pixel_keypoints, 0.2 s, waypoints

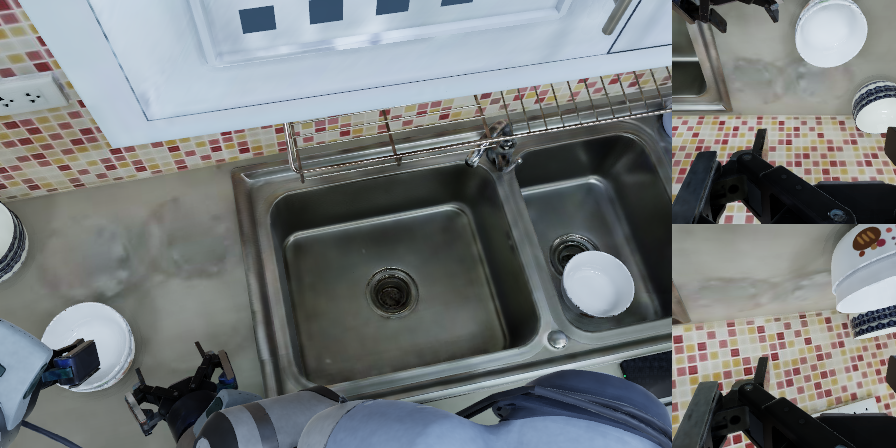R -252 201 948, -49 -48 73, -86 36 -35, 88. L -329 147 709, -10 -8 99, -98 20 -8, 88. Camera 1113, 0 -39 -92

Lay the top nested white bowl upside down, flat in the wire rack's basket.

R357784497362679498294726495
